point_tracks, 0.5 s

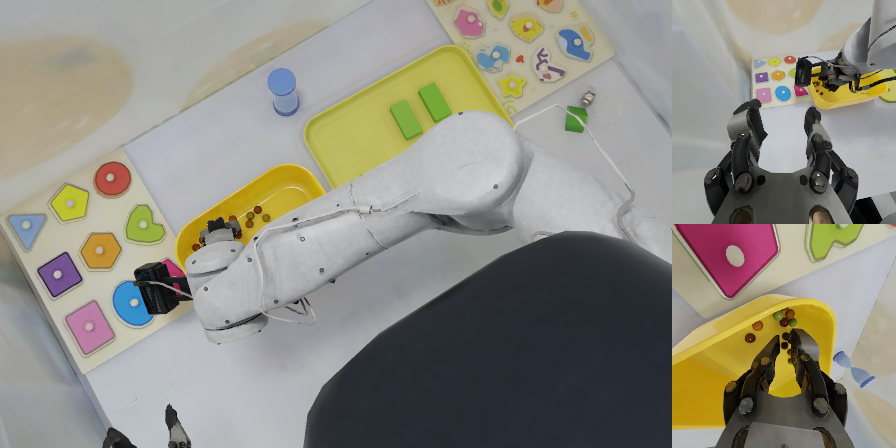R -168 25 1014, -19 -20 96, -27 -93 -25, 15. L -227 240 809, -36 -79 50, 92 -38 7, 54. Camera 1025, 0 -19 -98
0: (226.0, 261.5, 0.899)
1: (227.2, 251.6, 1.018)
2: (220.0, 230.1, 1.010)
10: (169.5, 527.3, 0.749)
11: (174.4, 413.1, 0.811)
12: (115.7, 438.0, 0.806)

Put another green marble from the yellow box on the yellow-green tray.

0: (226.7, 262.6, 0.906)
1: (227.3, 249.5, 1.024)
2: (221.9, 233.7, 1.018)
10: (169.4, 527.3, 0.749)
11: (174.6, 412.9, 0.811)
12: (115.4, 437.9, 0.806)
